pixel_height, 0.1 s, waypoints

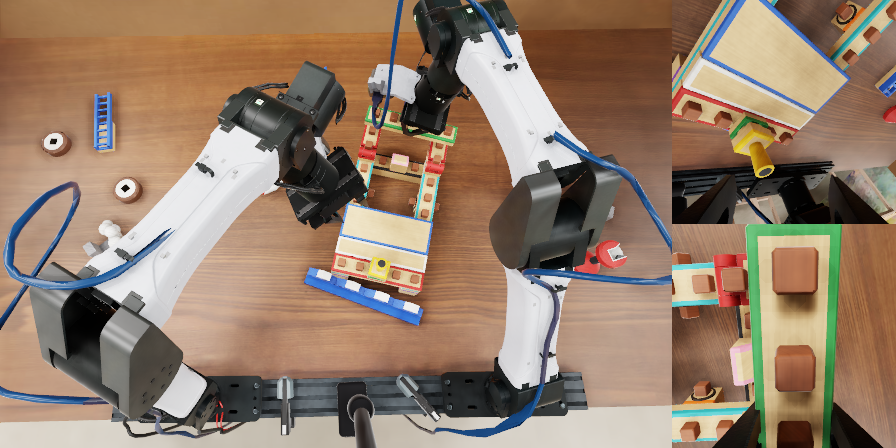R 136 646 389, -16 99 5, 27 -1 96, 31. L 26 590 211, 50 86 -12, 79 -39 47, 43. Camera 780, 0 95 30, 100 0 0

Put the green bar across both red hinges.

R415124133501498498469 L348221152515519518501
